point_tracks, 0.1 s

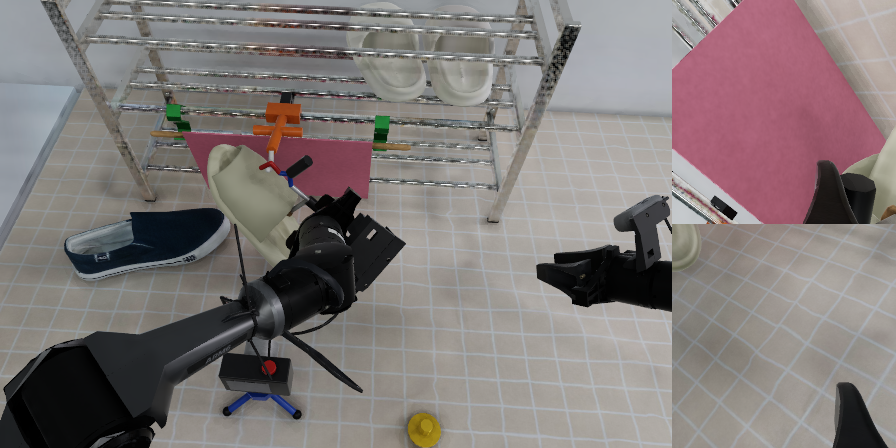R 296 57 693, -61 -10 79, 77 -29 56, 37. L -26 -7 750, -9 -30 95, -64 75 17, 40. Camera 764, 0 -58 -81
0: (653.2, 283.1, 0.598)
1: (544.1, 273.8, 0.677)
2: (566.6, 259.5, 0.709)
10: (323.9, 247.1, 0.636)
11: (305.2, 234.6, 0.756)
12: (331.2, 203.7, 0.745)

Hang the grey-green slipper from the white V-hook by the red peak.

0: (653.0, 283.2, 0.598)
1: (551.5, 269.1, 0.687)
2: (559.4, 264.1, 0.698)
10: (324.4, 242.7, 0.629)
11: (306.2, 228.2, 0.748)
12: (333.0, 197.5, 0.736)
